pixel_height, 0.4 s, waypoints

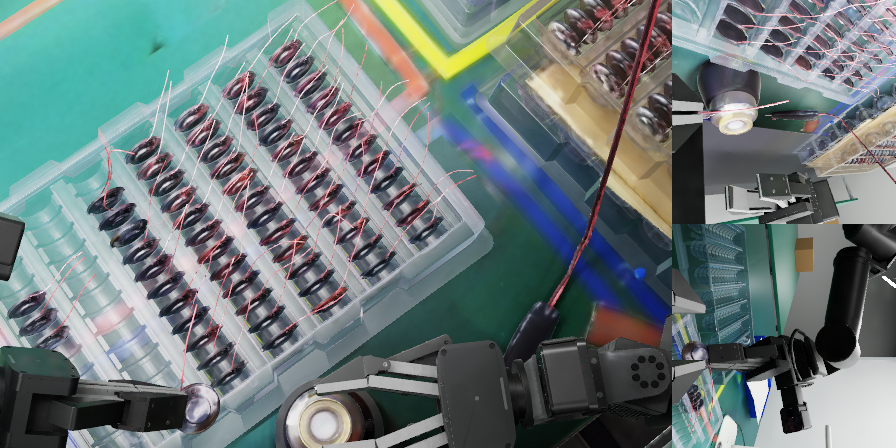R 1 707 44, -99 4 -12, -12 0 99, 36. L -131 745 54, 87 49 -3, 45 -82 -36, 3. Camera 884, 0 97 26, 100 0 0

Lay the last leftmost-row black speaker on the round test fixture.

R337419178501500501501 L215420144482486470497
